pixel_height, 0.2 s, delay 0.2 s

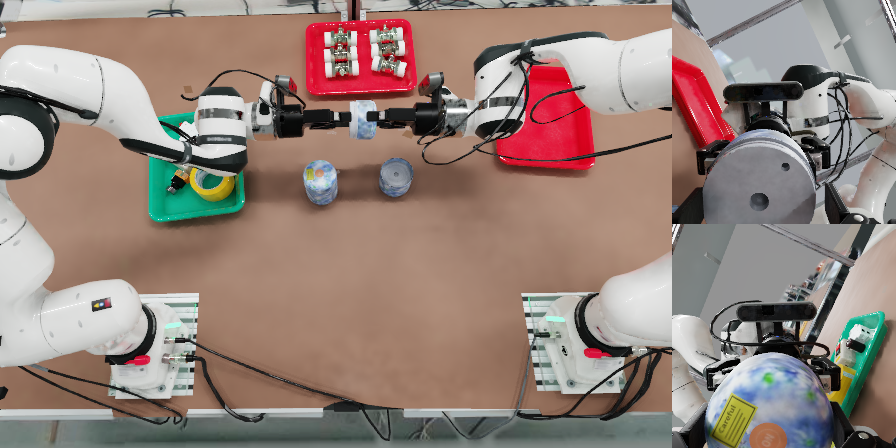R 41 813 517, -100 -3 0, -3 91 41, 87. L 13 809 514, 100 -1 1, -1 -90 -43, 89. Camera 1051, -3 95 31, 100 3 0

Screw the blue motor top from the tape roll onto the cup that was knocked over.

R371122227524499480459 L337126218516510506500
